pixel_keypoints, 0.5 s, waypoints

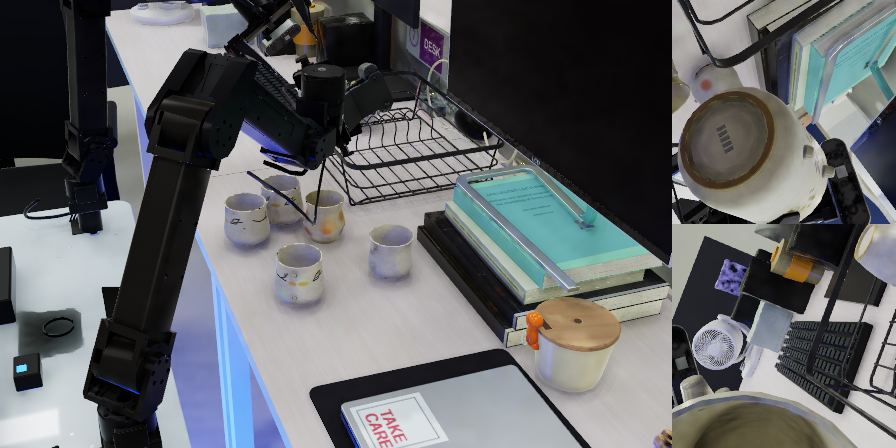R -14 -213 1330, 5 -46 89, 39 83 40, 63. L -74 -291 1381, 60 76 -24, 77 -63 -8, 87. Camera 674, 0 -87 -50

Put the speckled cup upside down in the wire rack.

R486349503490265492501319495 L418189511484211496435279487
